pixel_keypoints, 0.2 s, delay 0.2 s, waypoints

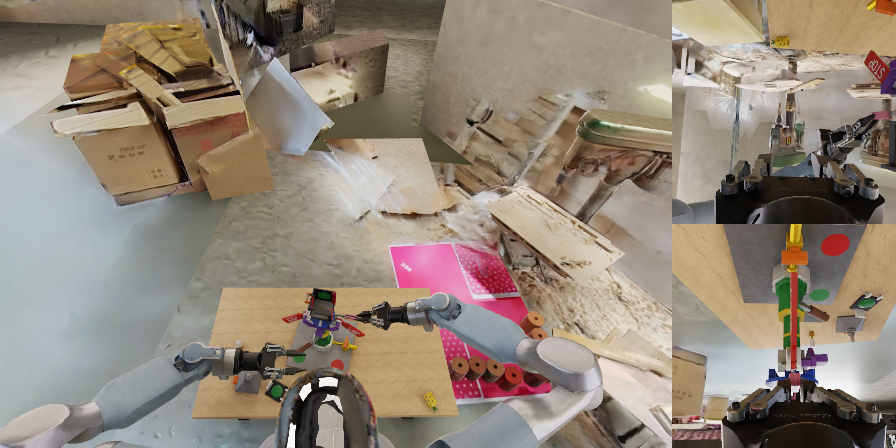R 72 320 1143, -87 20 46, -19 72 -67, 12. L -98 403 977, 98 9 16, -5 -71 70, 42. Camera 1676, 2 -68 -74

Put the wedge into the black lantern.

R550634501518634497516642504 L425705499467693497466720503
